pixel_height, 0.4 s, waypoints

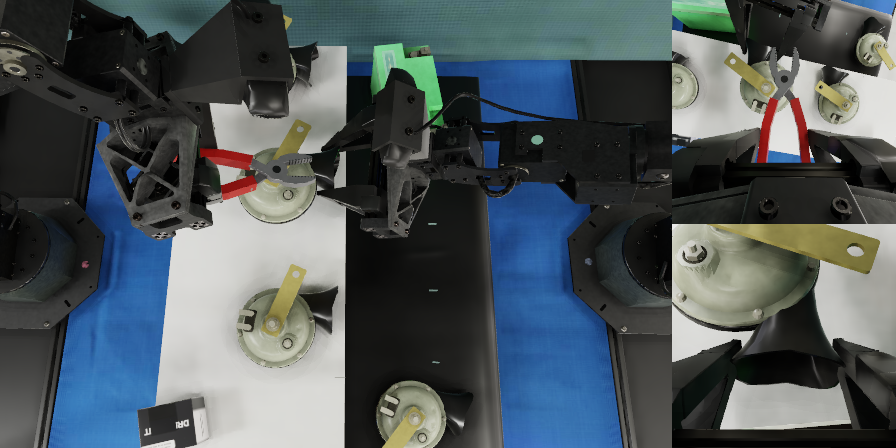R -11 553 227, -87 48 11, 10 -4 99, 48. L -112 428 177, 25 97 -2, 19 -7 -98, 47. Camera 811, 0 96 28, 100 0 0

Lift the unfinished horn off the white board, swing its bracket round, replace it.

R323147240498502500456 L202152368499535486497
